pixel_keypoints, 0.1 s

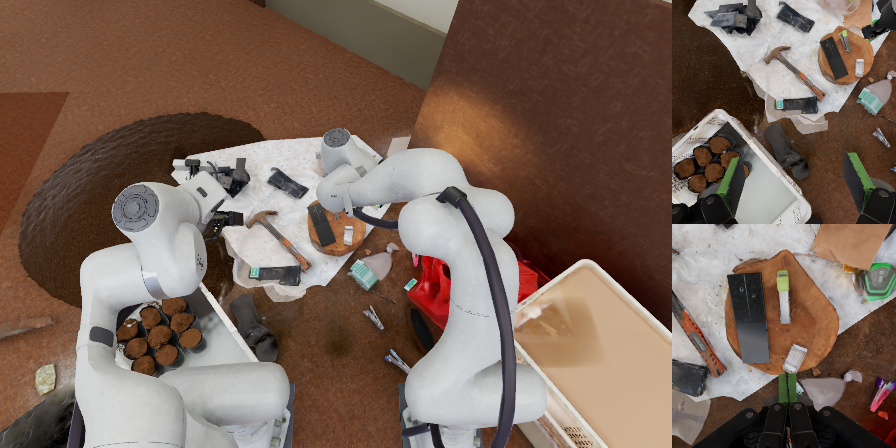R 8 -83 1367, 2 40 92, 95 -30 11, 1. L -268 -7 919, 4 4 100, 100 0 -4, 88. Camera 1369, -2 -52 -86

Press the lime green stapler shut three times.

R502435500494465499510458502
